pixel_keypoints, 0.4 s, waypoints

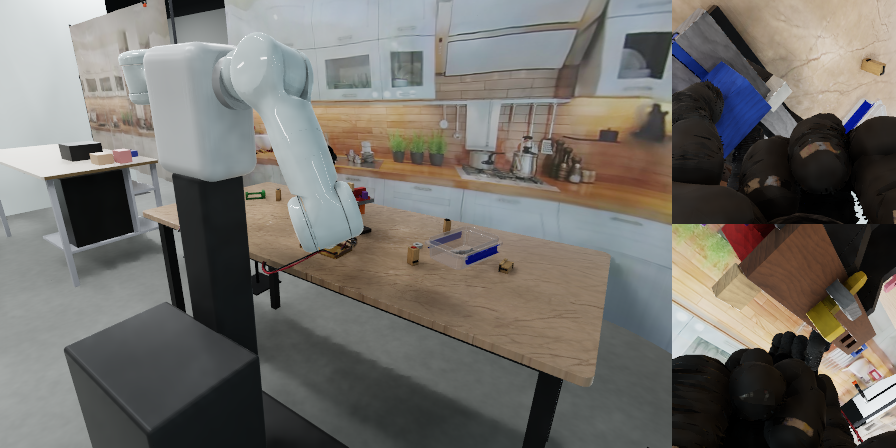R -23 -86 1196, 15 28 95, 7 95 -30, 69, tips -31 -111 196, -30 -195 196, 6 -121 123, 17 -127 123, 27 -118 106. L -31 -164 1376, 24 85 46, 56 26 -78, 30, tips -6 116 196, -12 159 200, 3 115 136, 20 117 137, 34 114 113. Camera 485, 0 -94 -34

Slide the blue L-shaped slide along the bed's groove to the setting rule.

R486438500492438501494481499t500500500i501501500m500500500 L484387495497436492488431498m500500500l500500500
